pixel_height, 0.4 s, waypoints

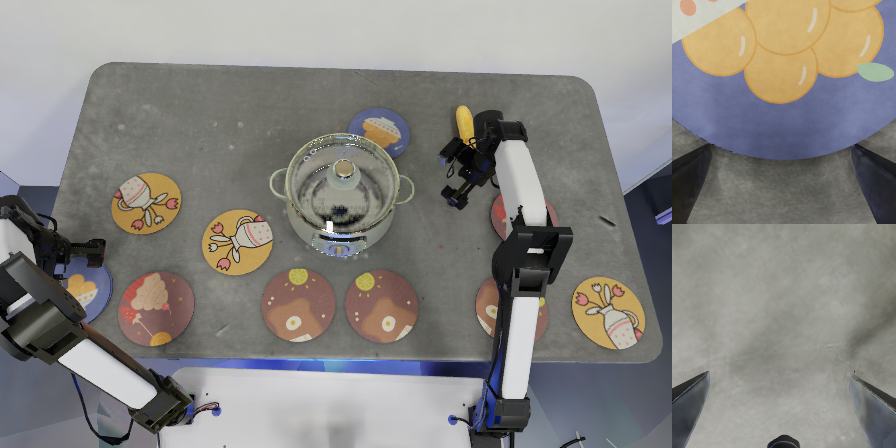R 334 918 479, -5 100 5, 68 0 73, 88. L -530 932 304, 0 99 10, -100 0 1, 88. Camera 944, 3 92 39, 100 -3 0

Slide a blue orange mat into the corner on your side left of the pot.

R466187052500501501500 L079269014498493499500
